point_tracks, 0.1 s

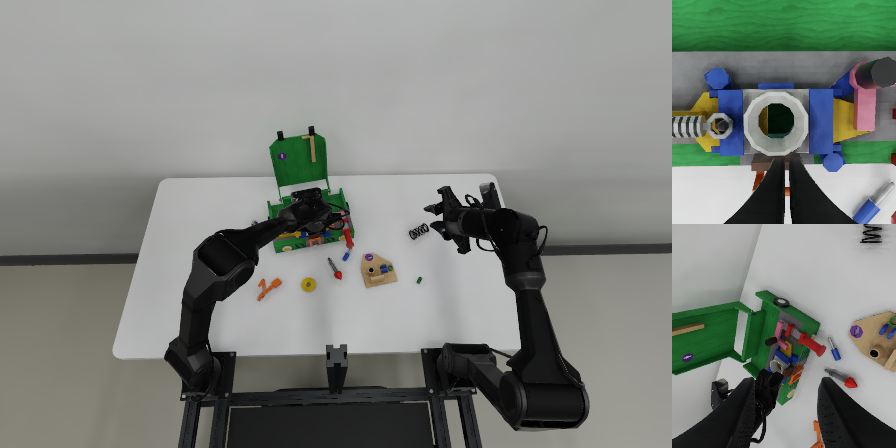R 219 -17 782, -36 -11 93, 37 90 25, 33. L -61 12 1023, -5 25 97, 97 -20 10, 0. Camera 991, 1 -50 -87
0: (472.9, 222.2, 0.671)
1: (430.4, 205.8, 0.776)
2: (437.4, 227.2, 0.789)
10: (314.9, 217.1, 0.907)
11: (318.5, 227.4, 1.024)
12: (311.7, 228.8, 1.022)

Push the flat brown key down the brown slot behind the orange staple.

0: (473.0, 222.1, 0.671)
1: (430.5, 205.6, 0.775)
2: (437.6, 227.3, 0.789)
10: (315.1, 216.7, 0.906)
11: (318.5, 227.3, 1.023)
12: (311.8, 228.7, 1.021)
